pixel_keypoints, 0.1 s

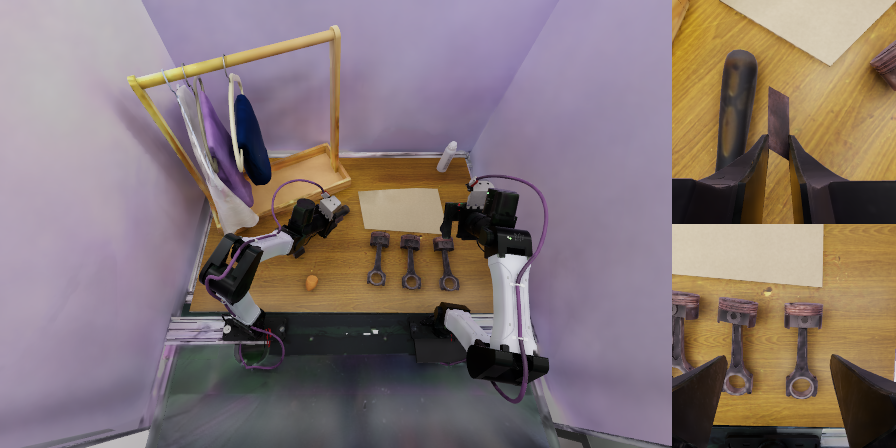R 362 7 826, -2 -26 96, 100 -2 1, 85. L -8 -6 1024, 68 -27 68, 65 66 -39, 16. Camera 976, 0 -49 -87

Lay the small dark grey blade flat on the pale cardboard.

R641523500602504500639503500 L483500497508485497505480490
